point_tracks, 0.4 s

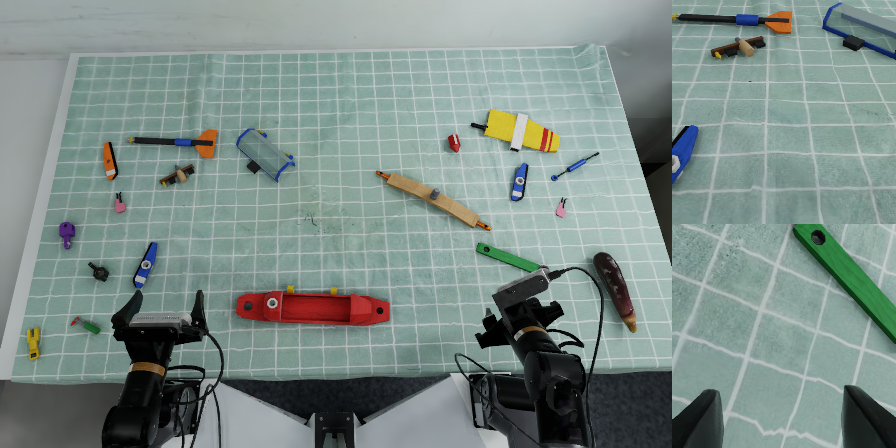R 309 153 822, 7 -22 97, 89 -43 -16, 49. L -299 134 810, 1 -73 69, 100 0 -1, 103. Camera 928, 0 -36 -93
0: (527.7, 338.3, 0.706)
1: (487.2, 315.4, 0.828)
2: (523.1, 300.1, 0.817)
10: (150.7, 360.6, 0.728)
11: (204.0, 298.4, 0.810)
12: (135.9, 298.1, 0.811)

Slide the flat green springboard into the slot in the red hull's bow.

0: (536.9, 317.6, 0.689)
1: (496.1, 305.7, 0.811)
2: (525.7, 287.1, 0.805)
10: (145.8, 343.0, 0.698)
11: (199.3, 282.3, 0.781)
12: (136.5, 275.6, 0.774)
